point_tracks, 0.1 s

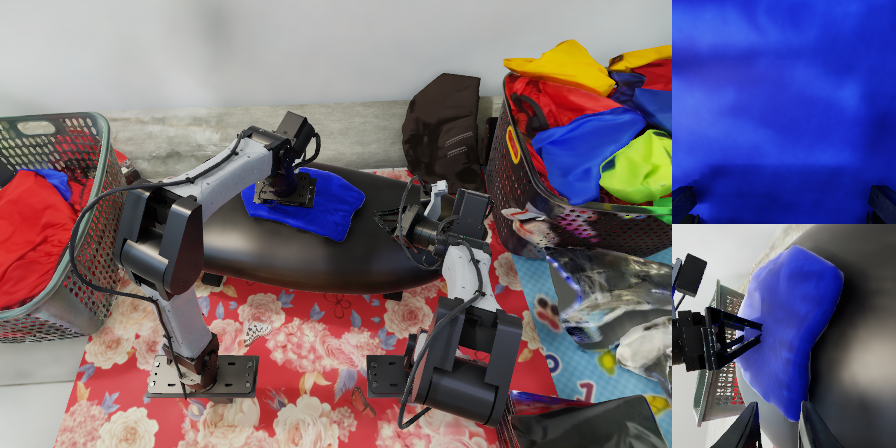R 94 -11 841, -77 -29 57, 45 39 80, 21. L -104 -53 916, 2 29 96, 99 10 -5, 77. Camera 1046, 0 -54 -84
0: (435.5, 236.9, 0.773)
1: (378.4, 214.6, 0.825)
2: (385.8, 222.8, 0.858)
10: (281.1, 178.9, 0.802)
11: (310.7, 202.4, 0.914)
12: (267.5, 198.0, 0.919)

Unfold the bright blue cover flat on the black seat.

0: (435.5, 236.9, 0.773)
1: (378.4, 214.5, 0.825)
2: (385.8, 222.9, 0.858)
10: (281.9, 181.6, 0.799)
11: (311.3, 203.4, 0.913)
12: (267.0, 201.7, 0.915)
